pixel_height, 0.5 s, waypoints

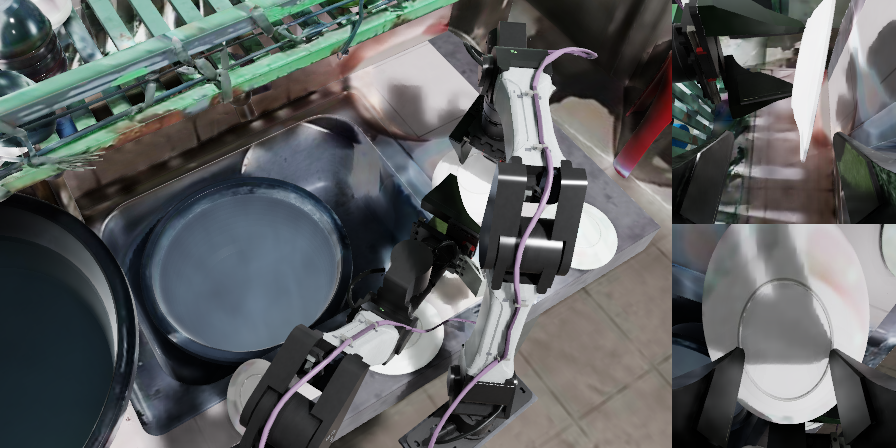R 241 878 666, 16 96 24, 79 2 -61, 68. L 177 876 600, 61 -2 79, 2 100 2, 83. Camera 1017, 0 85 53, 100 0 0

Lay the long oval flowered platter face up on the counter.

R485166139500500500488 L451203134497501502499
